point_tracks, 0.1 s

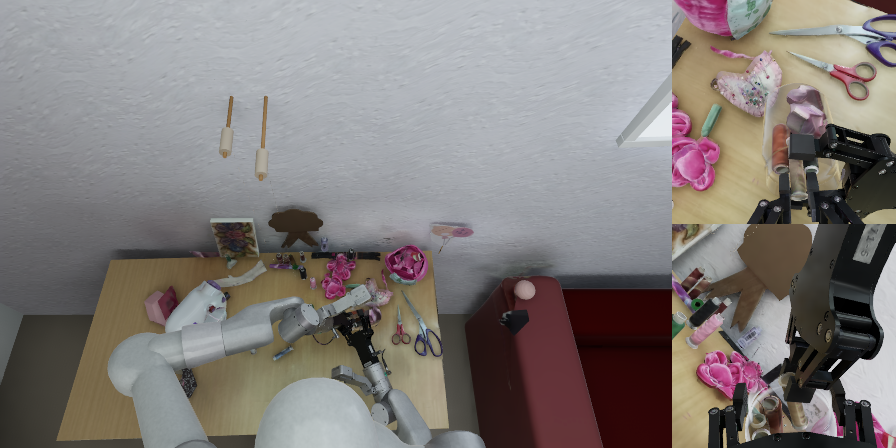R 49 276 1211, -37 -85 38, 60 -53 -60, 66. L 37 268 1194, 49 14 86, 49 77 -40, 13. Camera 1314, -1 -48 -88
0: (369.6, 360.2, 1.165)
1: (343.9, 325.5, 1.237)
2: (362.4, 313.8, 1.185)
10: (327.6, 320.9, 1.091)
11: (352.1, 323.3, 1.188)
12: (346.2, 313.2, 1.201)

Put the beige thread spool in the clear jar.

0: (369.6, 360.2, 1.165)
1: (346.1, 324.1, 1.230)
2: (360.0, 315.3, 1.191)
10: (329.2, 322.0, 1.097)
11: (352.3, 322.9, 1.196)
12: (348.8, 316.8, 1.204)
